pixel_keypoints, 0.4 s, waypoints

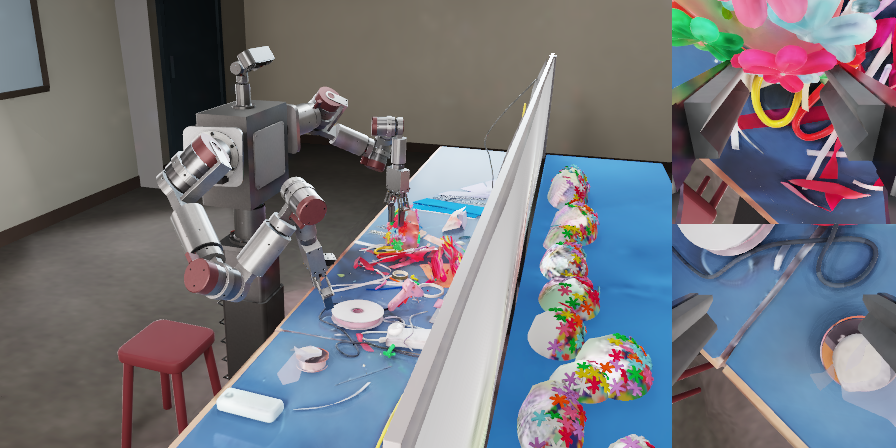R -32 188 1618, 17 75 64, 36 55 -75, 77. L 219 -10 2283, 0 94 35, 55 29 -78, 41. Camera 888, 0 -94 -34

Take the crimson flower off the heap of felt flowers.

R479559500481590502495629498 L556432484559483485551478482
